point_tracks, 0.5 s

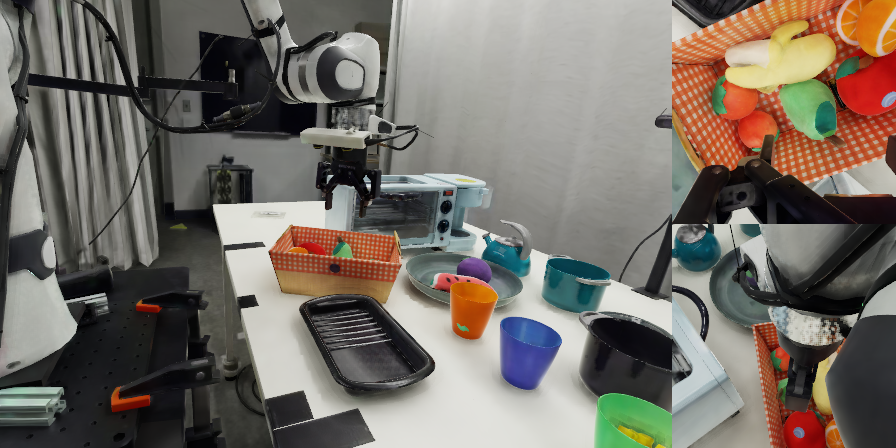R 19 -25 767, -8 96 28, -86 -21 46, 82. Camera 347, 5 -96 -27
0: (349.7, 157.3, 0.734)
1: (365.7, 217.1, 0.744)
2: (325.2, 208.3, 0.791)

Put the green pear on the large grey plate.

0: (352.0, 157.0, 0.735)
1: (368.7, 216.6, 0.745)
2: (327.4, 208.3, 0.791)
